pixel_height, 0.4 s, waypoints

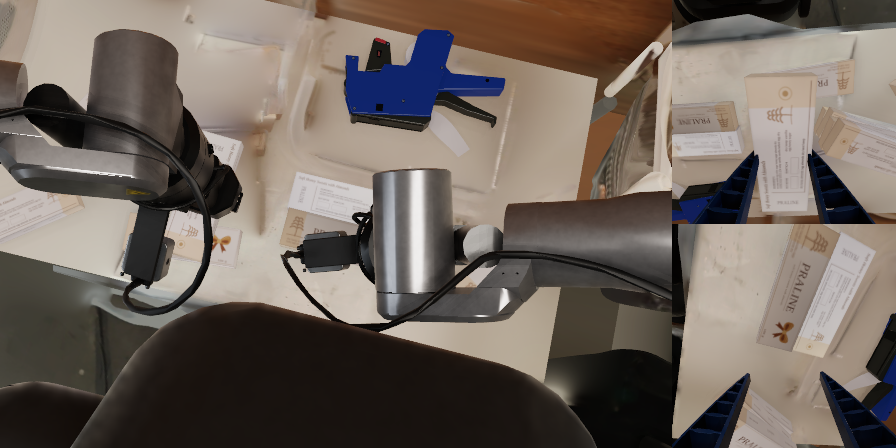R 80 821 135, 4 99 17, -13 -16 98, 69. L -160 778 184, 0 100 -1, -96 0 28, 45. Camera 915, 0 98 19, 100 0 0

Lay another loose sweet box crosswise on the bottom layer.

R463250103489465497501 L253231128500574500455
